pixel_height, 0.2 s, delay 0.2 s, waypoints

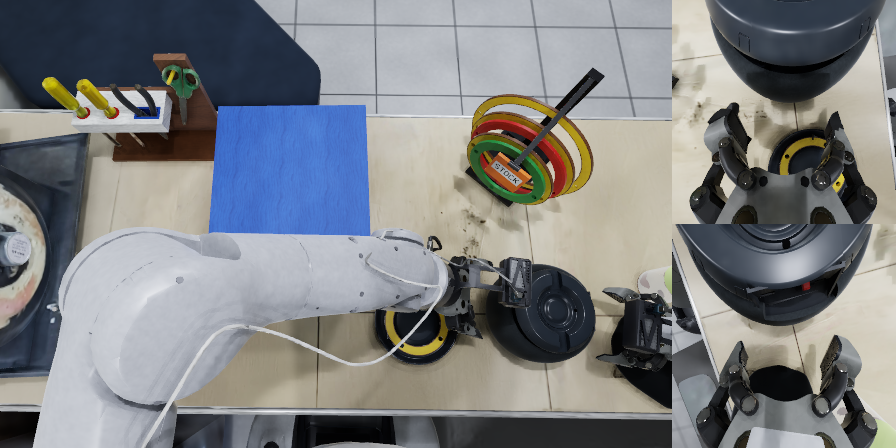R 450 701 23, -58 80 16, 26 0 96, 105. L 247 701 62, 70 71 -9, -13 0 -99, 105. Camera 753, 0 96 28, 100 0 0

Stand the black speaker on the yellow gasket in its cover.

R589322043501500500499 L486304044500500500501
